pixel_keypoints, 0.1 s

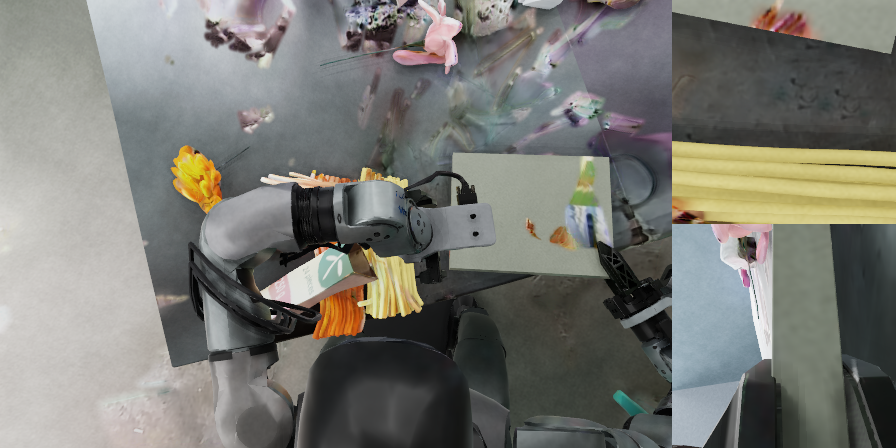R 370 37 779, -46 -84 28, 11 26 96, 13. L 130 22 736, 41 11 91, 10 98 -16, 82. Camera 849, -12 -10 -99

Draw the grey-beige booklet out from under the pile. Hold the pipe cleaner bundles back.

R808640506760523513755529497 L569515478606586476598471476
